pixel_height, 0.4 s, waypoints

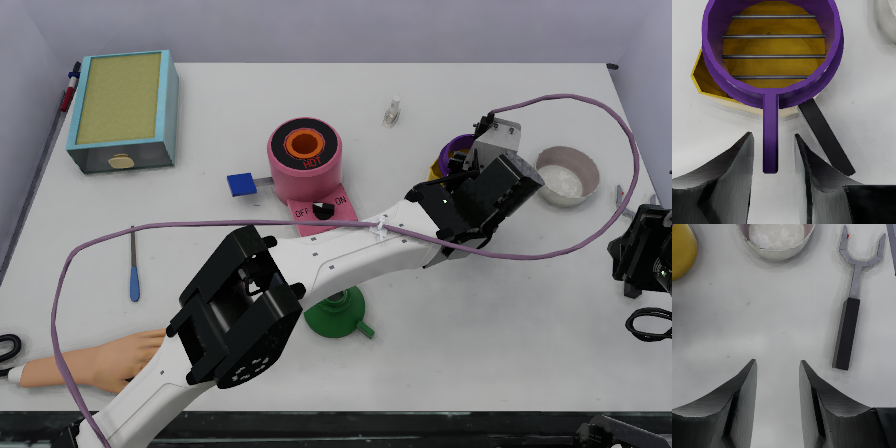R 391 570 301, 9 53 84, 99 0 -11, 28. L 206 636 422, 27 54 80, 95 0 -32, 27. Camera 727, 0 86 51, 100 -1 0

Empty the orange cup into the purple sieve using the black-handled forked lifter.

R643243114516513498508 L468190111499500500501
